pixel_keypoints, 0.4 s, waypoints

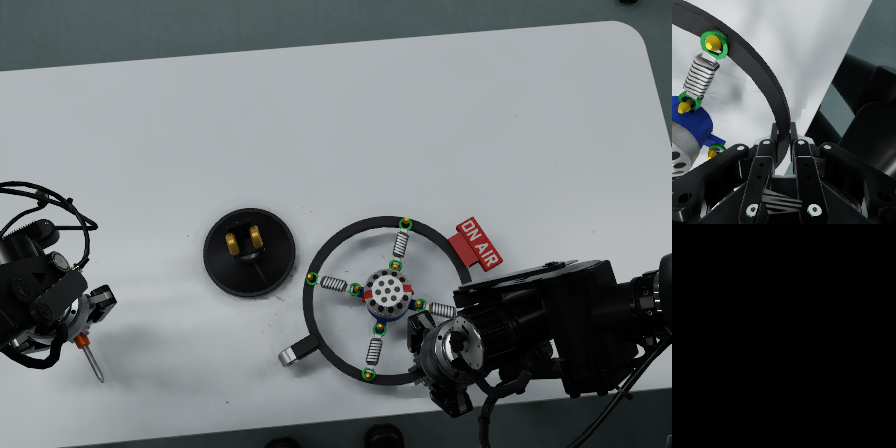R 110 193 962, -19 35 92, 39 89 -26, 14. L -344 141 982, -13 31 94, 85 -46 27, 16. Camera 1044, 0 -29 -96

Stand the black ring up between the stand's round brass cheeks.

R589660418575658434586676439 L240628481273618486263636494
